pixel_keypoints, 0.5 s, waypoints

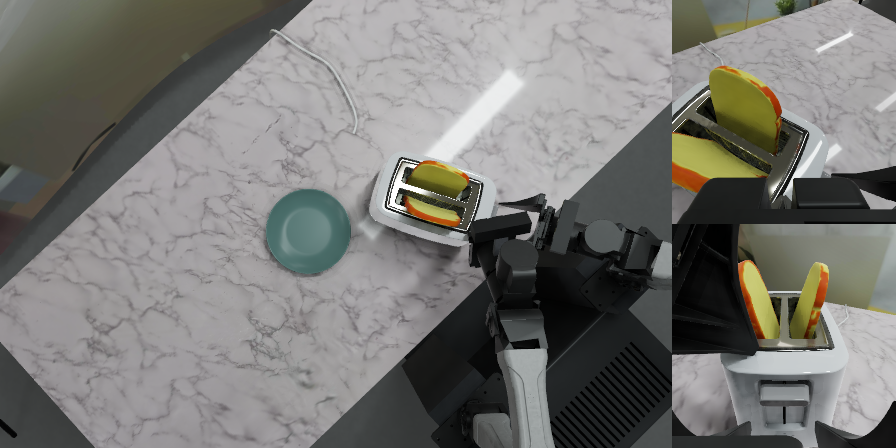R 323 -7 1198, -92 -27 27, 29 -95 5, 60. L 263 7 1138, -14 -74 65, 98 -19 0, 0. Camera 1320, -1 -6 -100

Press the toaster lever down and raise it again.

R721517492653518486665464486 L658583504644507506633510506
